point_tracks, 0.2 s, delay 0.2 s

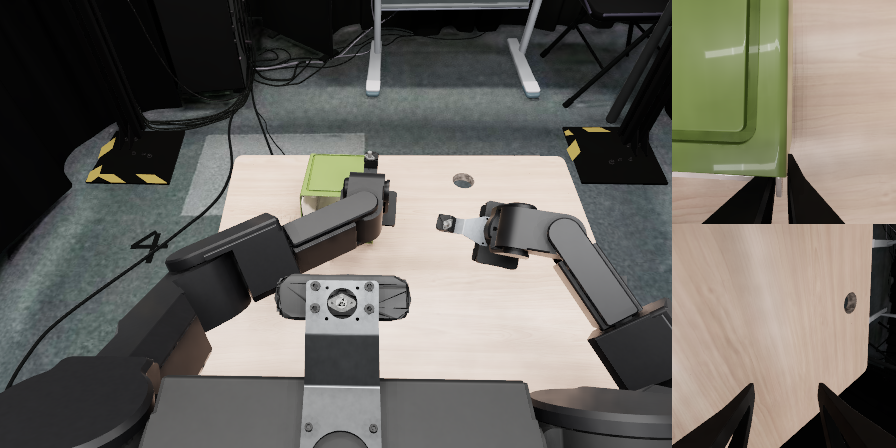R 269 26 894, 3 10 99, 20 -97 9, 48. L 64 -5 990, 8 30 95, 99 6 -10, 8. Camera 846, -3 -64 -77
0: (508.1, 233.3, 0.775)
1: (483.8, 257.5, 0.891)
2: (490.5, 220.2, 0.897)
10: (367.4, 200.7, 0.876)
11: (375.9, 222.0, 0.989)
12: (361.5, 221.1, 0.992)

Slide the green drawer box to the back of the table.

0: (510.9, 227.6, 0.778)
1: (489.4, 256.1, 0.892)
2: (491.4, 218.3, 0.901)
10: (374.0, 196.9, 0.883)
11: (377.7, 216.7, 0.998)
12: (367.6, 216.4, 0.999)
